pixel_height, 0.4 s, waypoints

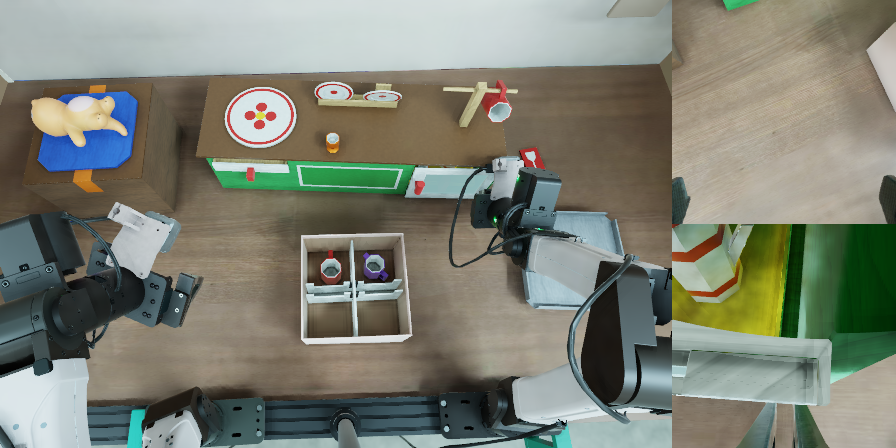R 303 745 340, -3 73 68, 100 1 3, 5. L -239 562 138, 18 87 46, 93 0 -36, 92. Camera 791, 0 94 35, 100 0 0

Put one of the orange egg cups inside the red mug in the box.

R486174068509493500499 L166272229500500500501
